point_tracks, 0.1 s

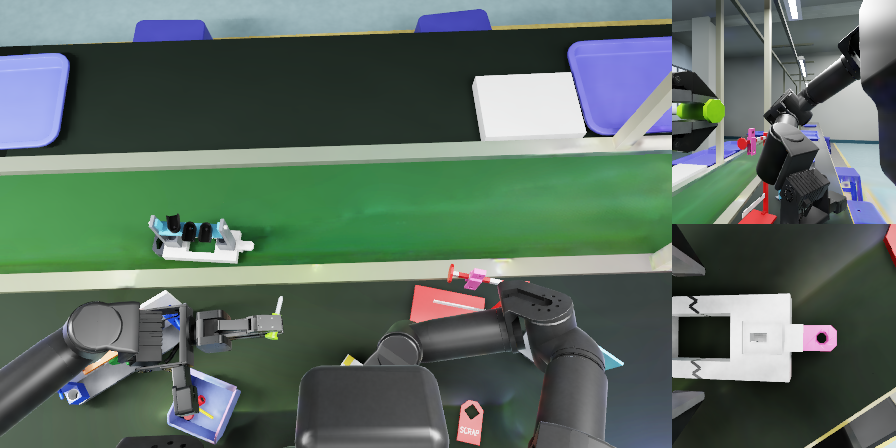R 88 379 1174, 1 37 93, -58 76 -30, 98. L -106 169 879, 99 -11 3, 1 39 92, 15. Camera 1252, -2 -38 -92
0: (379.2, 389.0, 1.063)
1: (390.0, 371.2, 1.192)
2: (360.8, 416.5, 1.156)
10: (201.0, 333.6, 0.875)
11: (274.1, 327.4, 0.895)
12: (271.5, 323.0, 0.863)

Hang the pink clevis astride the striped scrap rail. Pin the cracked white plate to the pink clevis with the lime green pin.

0: (378.8, 390.9, 1.083)
1: (389.6, 373.5, 1.212)
2: (360.8, 418.2, 1.176)
10: (201.0, 333.6, 0.875)
11: (273.6, 326.4, 0.888)
12: (272.1, 324.0, 0.870)
